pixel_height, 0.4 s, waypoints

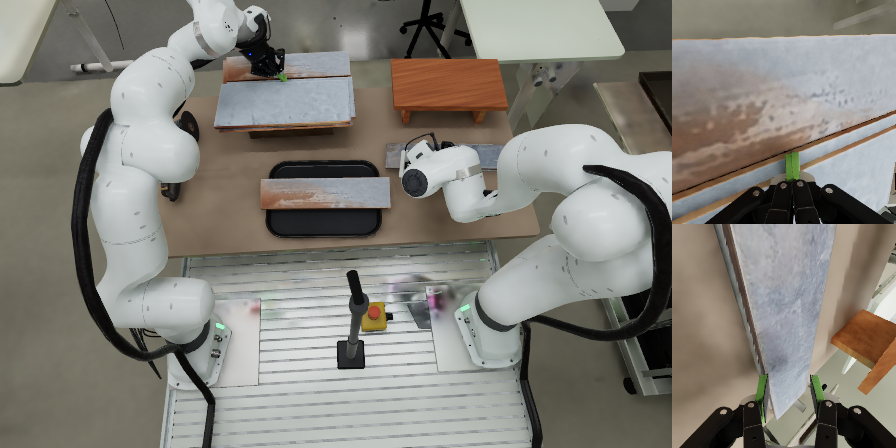R 341 1017 679, 49 63 60, 1 -69 72, 46. L -179 913 923, 50 87 2, 87 -50 3, 0. Camera 1069, -1 91 42, 100 2 0

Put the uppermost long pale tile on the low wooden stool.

R455159100502500501498 L283083155499501499499
